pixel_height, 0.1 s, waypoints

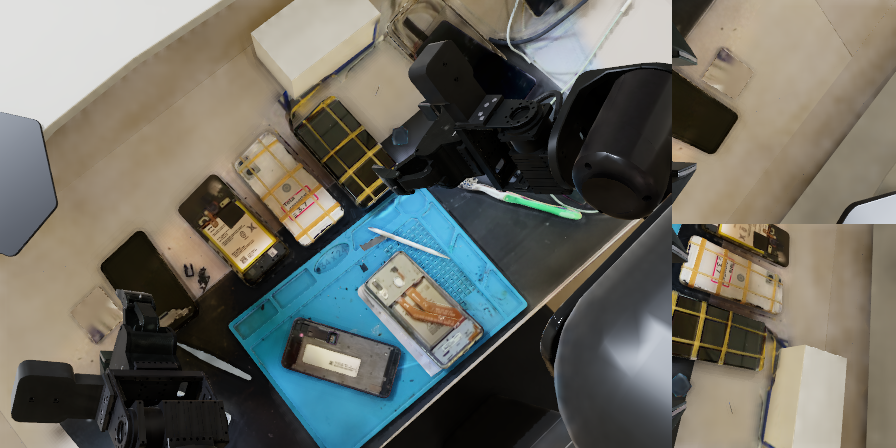R 77 805 251, -57 77 27, 58 15 80, 96. L -252 803 30, -48 73 48, 31 -38 87, 72. Camera 935, 0 98 18, 100 0 0

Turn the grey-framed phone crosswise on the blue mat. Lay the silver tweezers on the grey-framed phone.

R394172121497497495501 L136328122490497491499
